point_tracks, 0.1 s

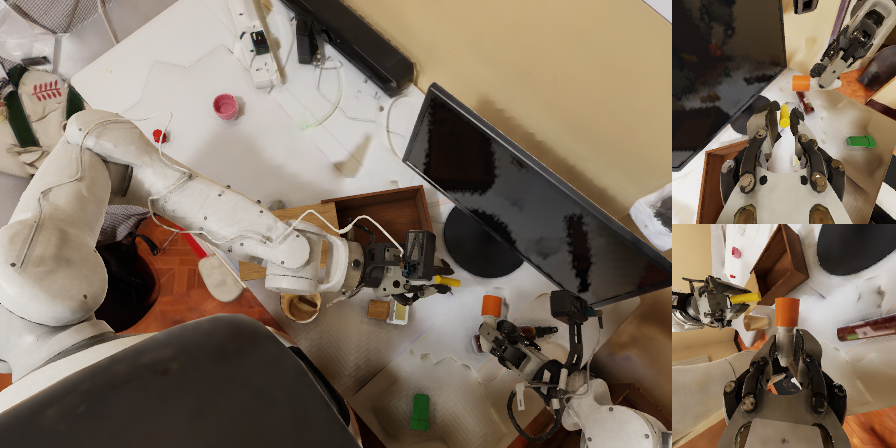R 245 170 844, -50 -43 76, 70 31 64, 24. L 171 91 844, 95 16 27, -10 97 -23, 13. Camera 1041, 0 -27 -96
0: (549.4, 378.8, 0.753)
1: (482.0, 327.8, 0.830)
2: (496.2, 332.8, 0.858)
10: (373.2, 270.2, 0.812)
11: (442.4, 290.8, 0.840)
12: (443.6, 270.5, 0.848)

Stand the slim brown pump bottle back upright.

0: (538.2, 381.3, 0.759)
1: (476.2, 333.0, 0.845)
2: (483.3, 334.8, 0.858)
10: (373.3, 270.3, 0.812)
11: (442.7, 286.8, 0.842)
12: (443.3, 274.4, 0.846)
